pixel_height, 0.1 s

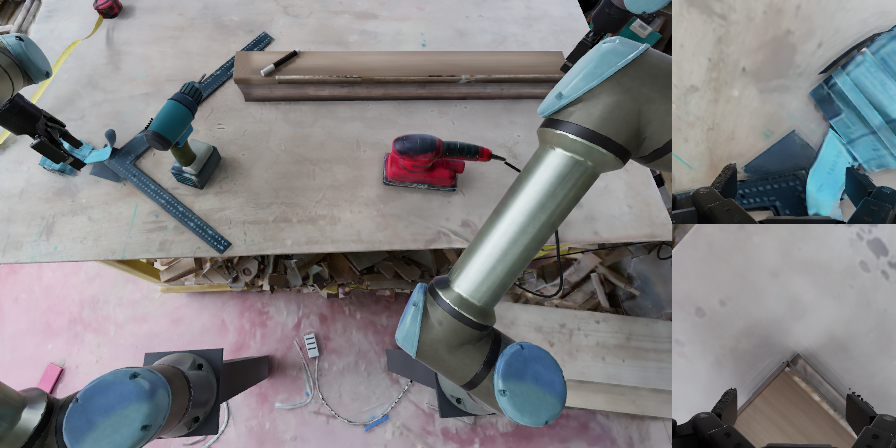R 651 649 715, 0 100 0, -71 0 -70, 87. L -608 704 437, 34 93 -13, -49 30 82, 87. Camera 758, 2 94 35, 100 -2 0

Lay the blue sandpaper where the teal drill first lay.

R572063109 L063150059502480521501
